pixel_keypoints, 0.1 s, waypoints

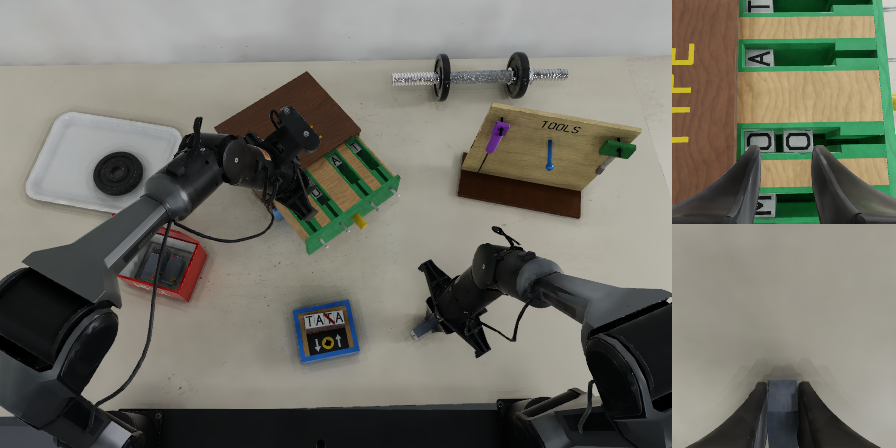R 170 165 847, -23 49 84, 50 80 -33, 16. L -55 -69 804, 40 5 91, 59 74 -30, 29. Camera 865, 1 -38 -92

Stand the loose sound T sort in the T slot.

R634603486597633485605652489 L420420489469452491452423490
